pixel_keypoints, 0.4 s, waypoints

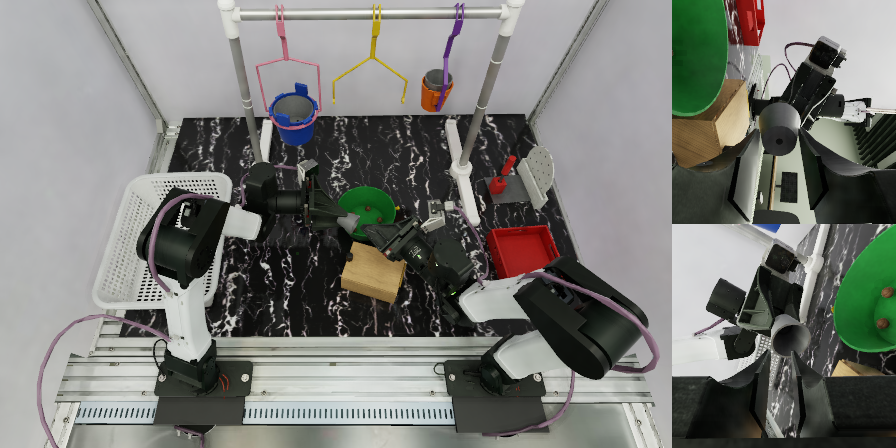R 71 9 801, -61 -67 42, 37 22 90, 20. L 11 -17 840, 100 1 4, 4 -54 -84, 35. Camera 850, -2 -51 -86

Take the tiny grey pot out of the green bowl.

R555559515517493504522500511 L452488501505482508504497494
